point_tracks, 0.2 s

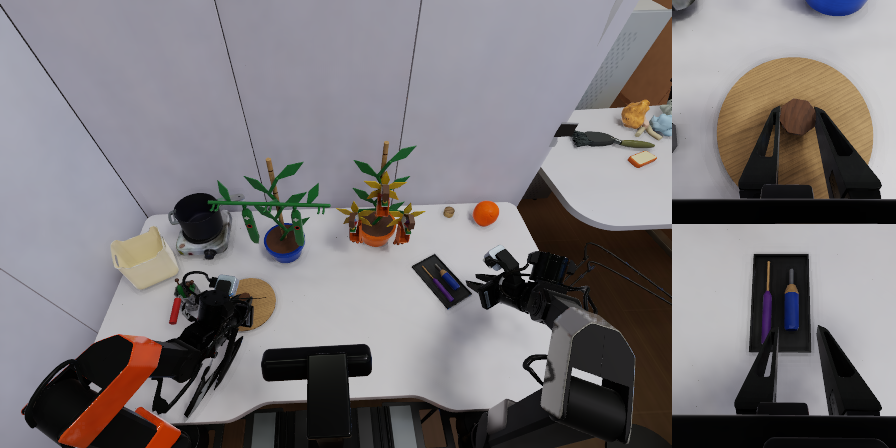R 337 137 818, -38 -10 92, 87 -39 31, 30. L -234 189 854, 15 -25 96, 98 13 -12, 29. Camera 814, -1 -64 -77
0: (517.0, 294.6, 0.708)
1: (466.5, 284.8, 0.810)
2: (481.5, 275.7, 0.826)
10: (221.7, 323.5, 0.740)
11: (253.5, 299.9, 0.851)
12: (235.1, 296.8, 0.857)

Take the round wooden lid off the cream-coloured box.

0: (517.0, 294.7, 0.708)
1: (466.4, 284.8, 0.811)
2: (481.5, 275.8, 0.826)
10: (222.3, 323.8, 0.743)
11: (251.1, 299.2, 0.855)
12: (237.9, 297.0, 0.859)
